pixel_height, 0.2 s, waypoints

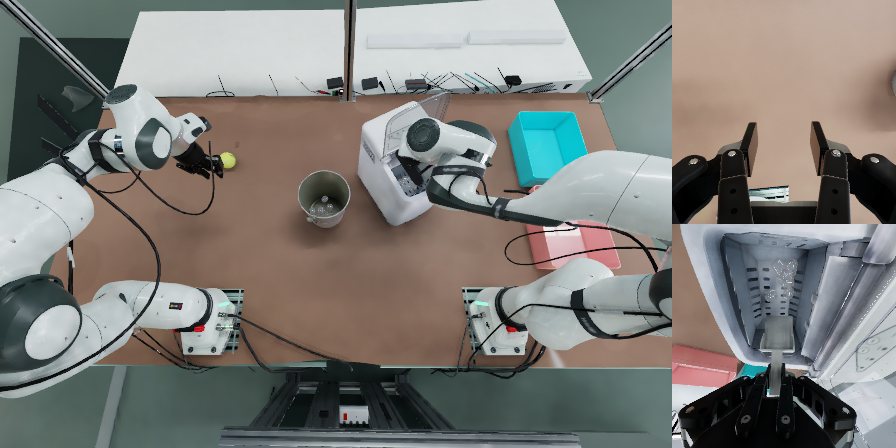R 328 757 487, 43 82 38, -51 -12 85, 19. L -416 793 442, 12 99 0, 99 -12 0, 45. Camera 1066, -1 95 32, 100 1 0

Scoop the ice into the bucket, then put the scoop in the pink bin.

R437163273495501506482 L214175273500500500499
